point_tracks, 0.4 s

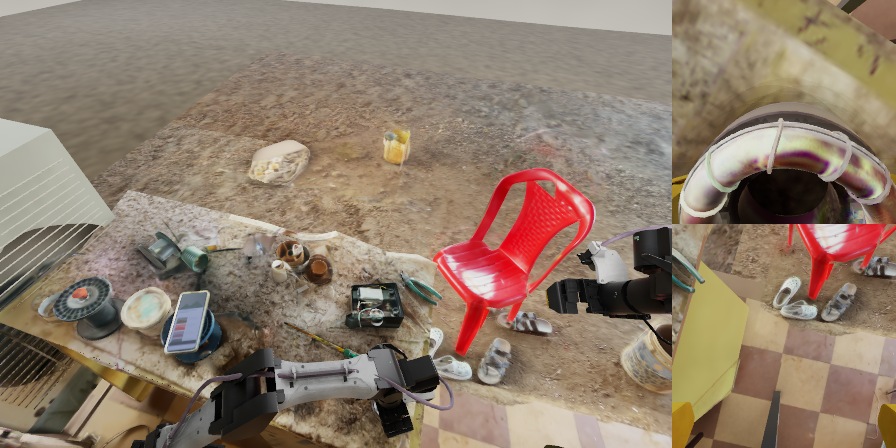R 503 158 627, 2 29 96, 100 4 -3, 94. L 132 433 735, 17 66 73, 23 70 -68, 83. Camera 851, 2 -70 -71
0: (632.5, 297.1, 0.512)
1: (551.0, 299.0, 0.629)
2: (607.4, 301.8, 0.625)
10: (388.4, 390.1, 0.647)
11: (398.5, 427.2, 0.700)
12: (383.4, 380.5, 0.770)

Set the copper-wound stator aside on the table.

0: (632.5, 297.1, 0.512)
1: (551.0, 299.0, 0.628)
2: (607.4, 301.8, 0.625)
10: (389.7, 391.1, 0.651)
11: (398.1, 418.9, 0.716)
12: (388.3, 388.4, 0.762)
